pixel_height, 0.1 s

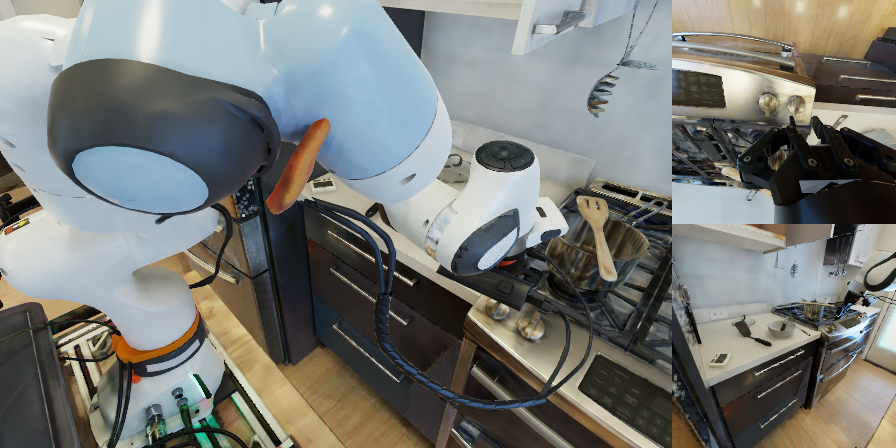R 298 535 512, 27 93 24, -74 4 67, 34. Camera 652, -2 60 80, 100 3 0

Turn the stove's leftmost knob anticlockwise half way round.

R500284122501499501499
